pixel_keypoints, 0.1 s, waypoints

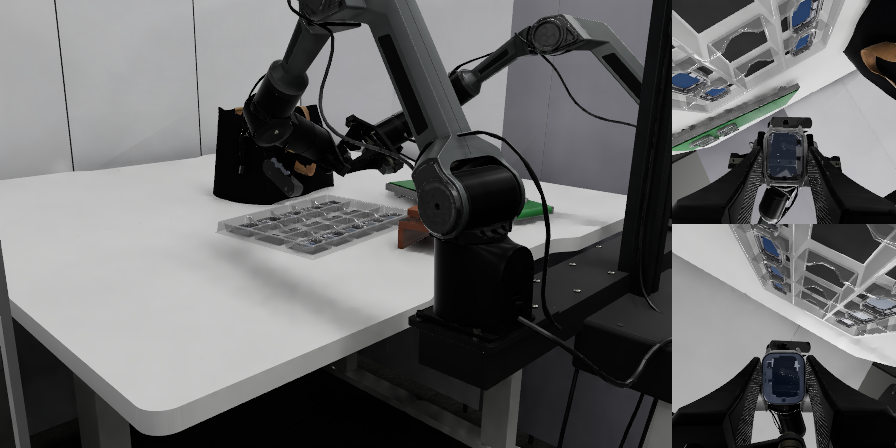R 15 -117 1118, -78 48 -40, 62 64 -45, 36. L 2 -120 1095, 48 15 87, -62 -64 45, 37. Camera 302, 0 -96 -27

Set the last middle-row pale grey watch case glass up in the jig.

R557363500500391499517416501 L465371500490382502513415497
